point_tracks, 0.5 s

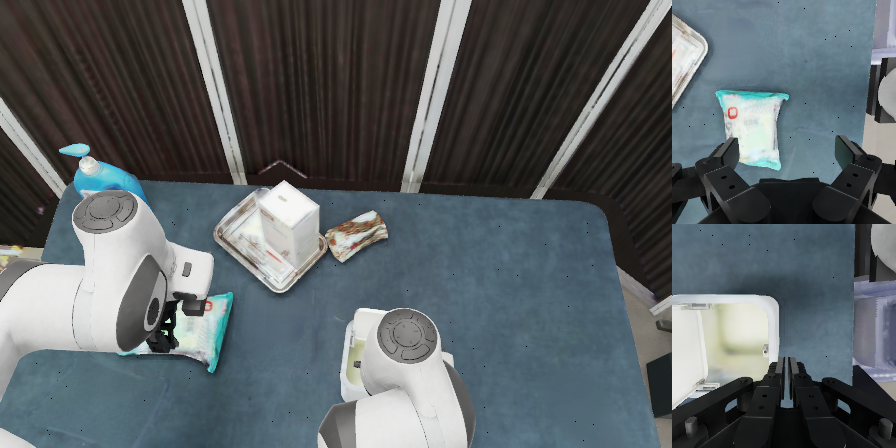R 75 288 866, -2 49 87, -14 86 -49, 5. L -263 155 847, -2 52 85, -6 85 -52, 85. Camera 1129, 1 -49 -87
0: (387.8, 376.9, 0.762)
1: (381.0, 385.8, 0.872)
2: (379.6, 400.7, 0.860)
10: (158.0, 287.3, 0.745)
11: (171.2, 348.0, 0.820)
12: (184.9, 288.3, 0.875)

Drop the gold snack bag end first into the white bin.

0: (448.9, 356.3, 0.725)
1: (417.9, 350.1, 0.850)
2: (432.7, 407.9, 0.803)
